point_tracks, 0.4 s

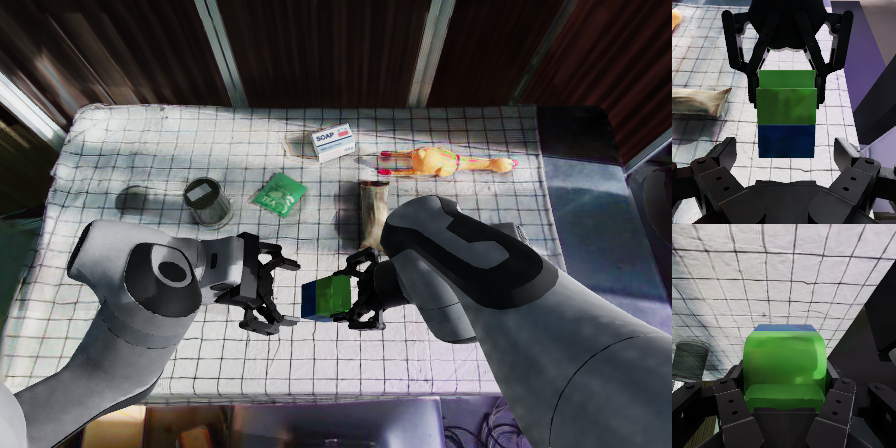R 4 129 706, -73 30 62, 2 91 -42, 60. L -71 119 683, 70 28 65, 3 91 -42, 85. Camera 858, -2 -42 -91
0: (393.5, 282.6, 0.632)
1: (337.8, 275.3, 0.723)
2: (338.8, 319.5, 0.690)
10: (233.7, 280.1, 0.604)
11: (294.3, 324.2, 0.661)
12: (295.2, 264.1, 0.705)

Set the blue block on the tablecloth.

0: (393.5, 282.6, 0.632)
1: (338.0, 286.1, 0.715)
2: (338.5, 308.0, 0.698)
10: (263.3, 289.5, 0.649)
11: (316.1, 330.8, 0.707)
12: (316.1, 274.1, 0.751)
